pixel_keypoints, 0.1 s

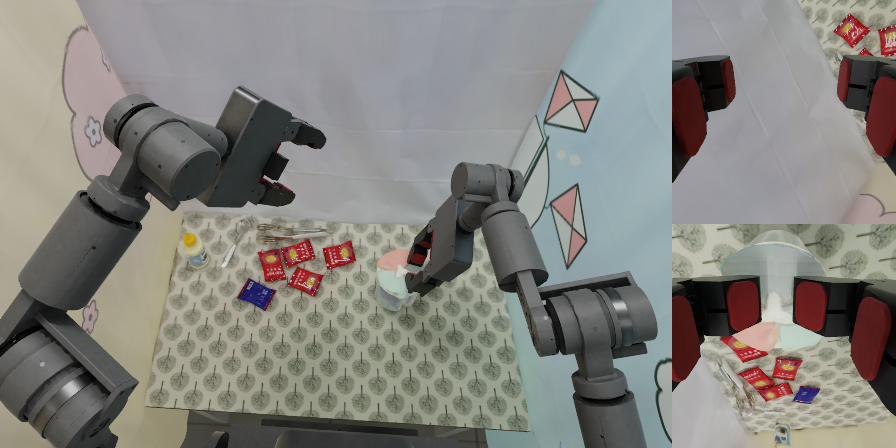R 204 125 1178, -23 43 87, -20 86 -48, 6. L -74 -117 898, 31 -2 95, -54 82 19, 106. Camera 1261, 0 -49 -87

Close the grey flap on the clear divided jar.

R597536475580545487577581468 L440405498450454498482374497
